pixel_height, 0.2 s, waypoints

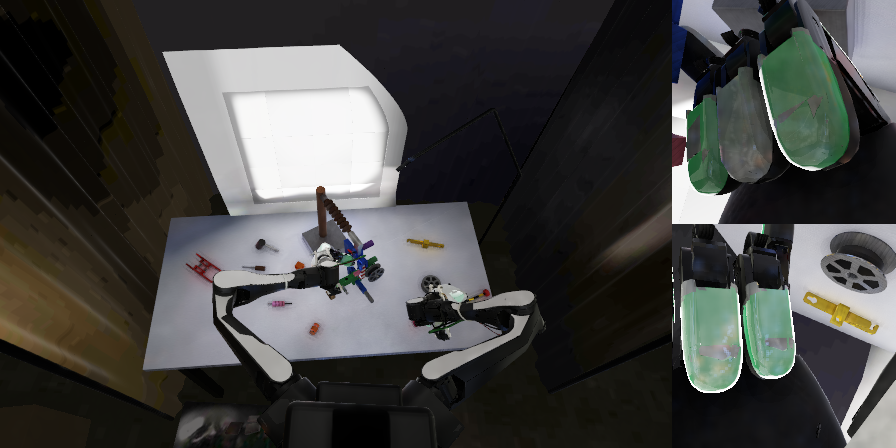R 355 1252 483, -21 94 27, -80 0 -60, 86, tips 39 132 78, 45 19 85, 24 79 11, 36 79 -5, 51 78 -21. L 46 1169 646, 78 42 45, -62 53 58, 20, tips 23 -97 66, 22 -49 70, 16 -78 7, 32 -76 -5, 50 -74 -17. Camera 1306, 0 83 56, 100 0 0

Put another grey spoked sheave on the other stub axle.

R440307052500500500499t500499500i500501500 L349260136500498500485t500500500i500500500
